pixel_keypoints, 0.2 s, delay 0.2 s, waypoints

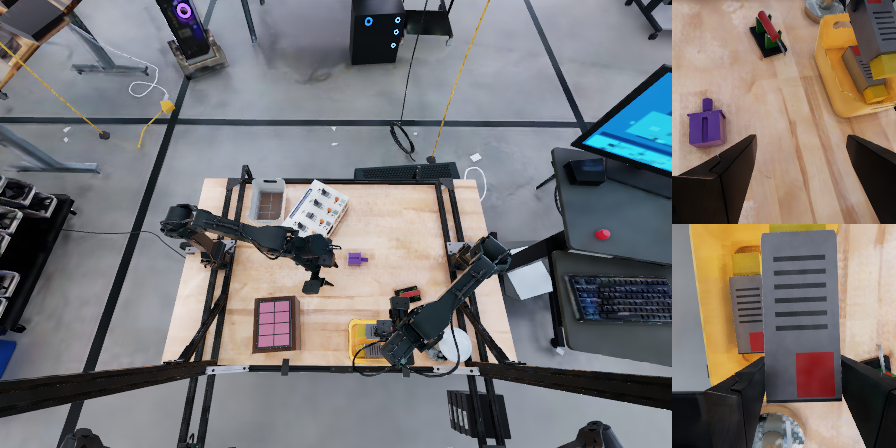R 177 329 848, -14 40 91, 0 -91 41, 44. L -10 164 884, 63 53 57, -22 83 -52, 58. Camera 1054, 0 -40 -91

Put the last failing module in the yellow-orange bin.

R572656500558672503556647497 L453565473473612477480574490
